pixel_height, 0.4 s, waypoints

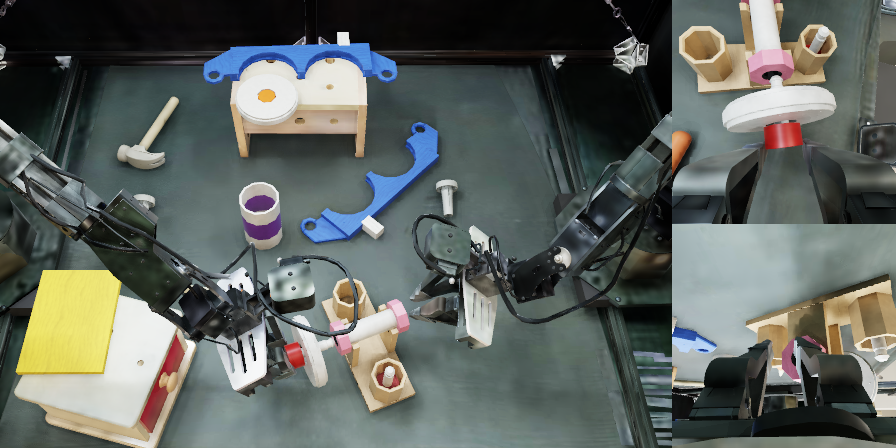R 123 785 388, -69 71 10, -14 0 -99, 16. L -50 785 313, 53 85 -1, 23 -15 -96, 29. Camera 857, 2 84 55, 100 -2 0

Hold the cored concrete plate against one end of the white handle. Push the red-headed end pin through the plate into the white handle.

R417306072500500500499 L289357072499501501486
